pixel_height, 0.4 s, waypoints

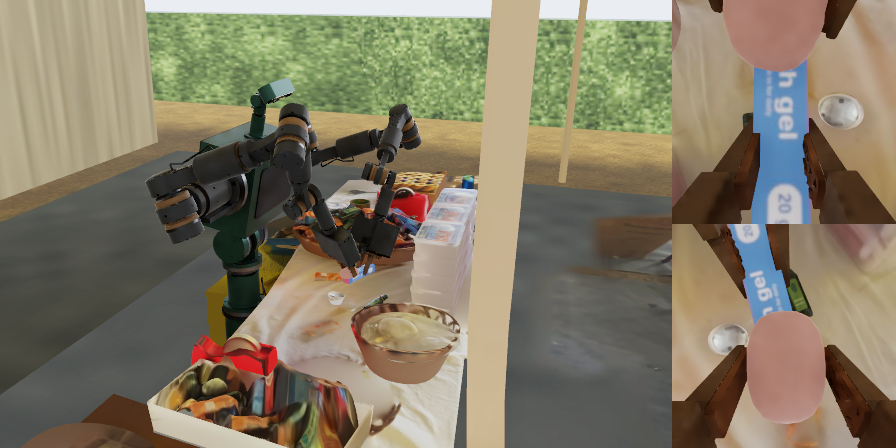R 36 766 1716, 35 90 25, 58 1 -82, 37. L 75 785 1763, -32 87 -38, -77 0 64, 18. Camera 906, 0 34 94, 100 0 0

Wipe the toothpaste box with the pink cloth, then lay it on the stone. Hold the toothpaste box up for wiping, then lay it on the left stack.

R340276137500501501480 L362269123499500500485
